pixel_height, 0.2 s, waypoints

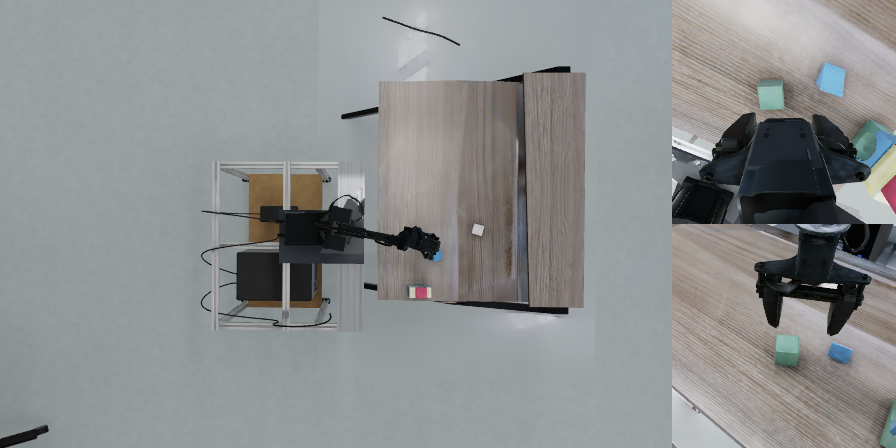R 179 1889 -57, 0 100 0, 46 0 -89, 50. Camera 1978, -3 100 0, 100 3 0

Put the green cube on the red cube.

R421237070500493501501
